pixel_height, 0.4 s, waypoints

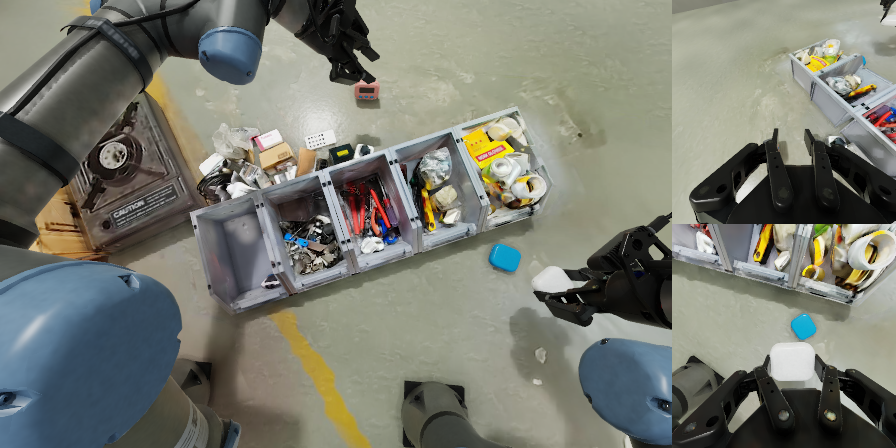R 396 503 -51, -12 99 1, 82 9 56, 65. L 56 477 395, 72 70 -4, -18 13 -98, 43. Camera 653, -4 99 14, 100 4 0

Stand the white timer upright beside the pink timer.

R505279216503501543460 L379124187538536492499
